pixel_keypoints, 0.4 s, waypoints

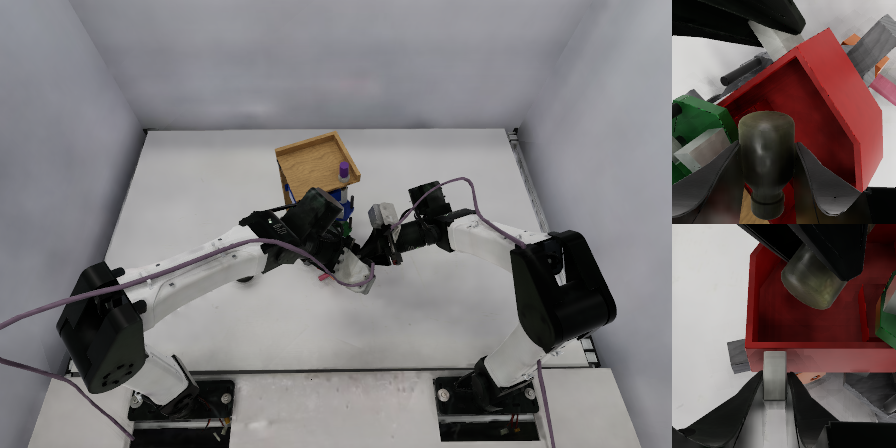R 49 75 830, -95 28 14, -18 -85 50, 10. L -3 50 804, 52 21 83, -44 89 6, 24. Camera 852, 1 -53 -85

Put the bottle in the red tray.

R576528500524557504522545498 L466524510497545507501533509
